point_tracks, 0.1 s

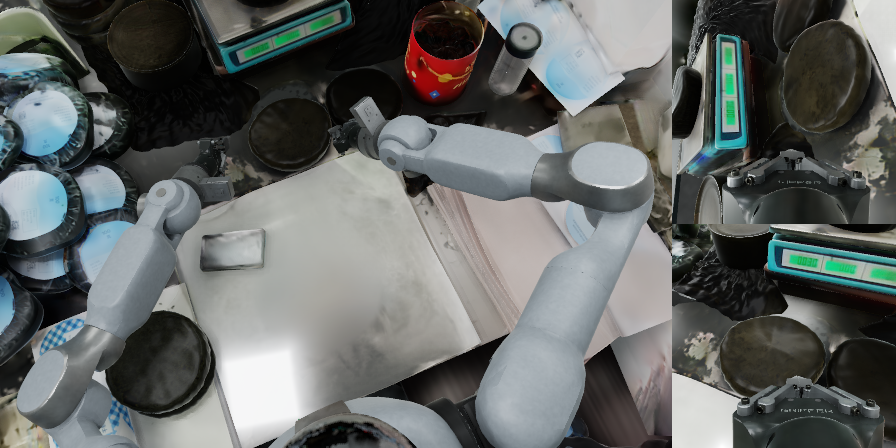R -13 -206 1284, -46 -22 86, 73 -64 22, 0. L -238 -190 1283, 20 -56 81, 11 83 54, 0. Camera 1277, 0 -32 -95
0: (356.6, 136.0, 1.180)
1: (326.8, 133.6, 1.282)
2: (333.5, 128.1, 1.286)
10: (208.0, 163.6, 1.186)
11: (229.3, 142.0, 1.288)
12: (227.3, 133.8, 1.277)

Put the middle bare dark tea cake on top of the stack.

0: (360.7, 131.5, 1.203)
1: (331.3, 129.3, 1.305)
2: (337.8, 123.9, 1.309)
10: (212.6, 158.6, 1.209)
11: (232.8, 137.8, 1.312)
12: (230.9, 129.7, 1.301)
